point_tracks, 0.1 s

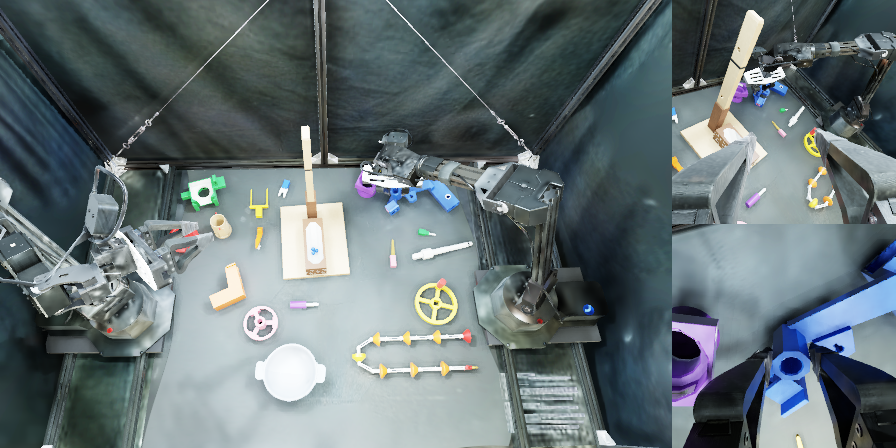R 163 -89 1151, 23 27 94, 96 12 -27, 27. L -224 14 692, 76 -41 51, 65 36 -67, 45. Camera 1043, 2 -43 -90
0: (391.2, 174.7, 1.038)
1: (387.4, 190.5, 1.157)
2: (404.6, 192.2, 1.144)
10: (125.2, 266.5, 0.631)
11: (208.1, 240.1, 0.670)
12: (190.8, 225.2, 0.714)

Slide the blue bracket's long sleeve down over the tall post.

0: (392.6, 168.3, 1.012)
1: (390.5, 185.3, 1.129)
2: (403.6, 186.5, 1.120)
10: (125.3, 266.5, 0.631)
11: (208.1, 240.2, 0.670)
12: (190.9, 225.3, 0.714)
